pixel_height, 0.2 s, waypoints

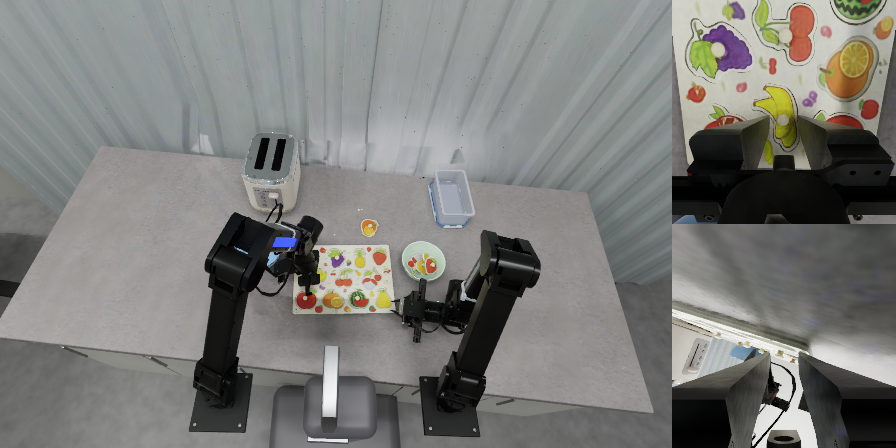R 190 1015 342, -79 53 31, -15 32 -94, 22. L -41 1012 431, 21 98 0, 5 -1 -100, 30. Camera 1037, 2 86 52, 100 -2 0

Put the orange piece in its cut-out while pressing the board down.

R396310014495501495502 L314274043501500500499
